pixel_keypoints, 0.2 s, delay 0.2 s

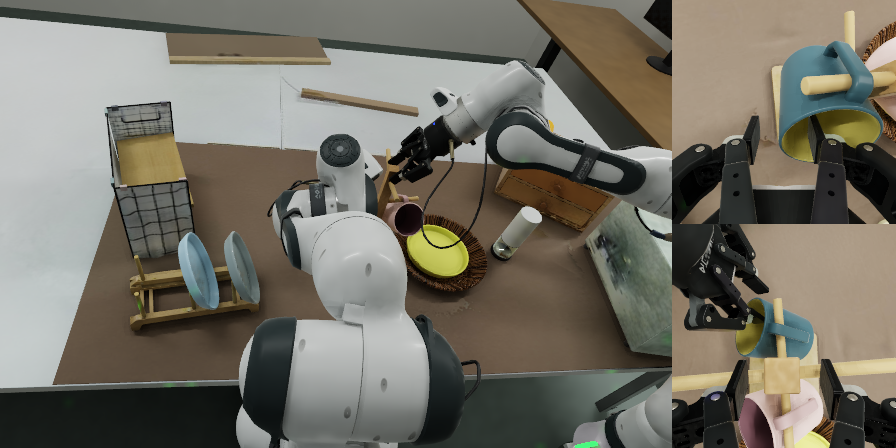R 132 -121 1029, -68 47 56, 4 -74 67, 57. L 15 -31 1081, 2 26 96, 99 12 -5, 45. Camera 966, 18 -65 -74

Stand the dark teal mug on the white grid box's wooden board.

R599377500558428514558414486 L505457499511483500501481499
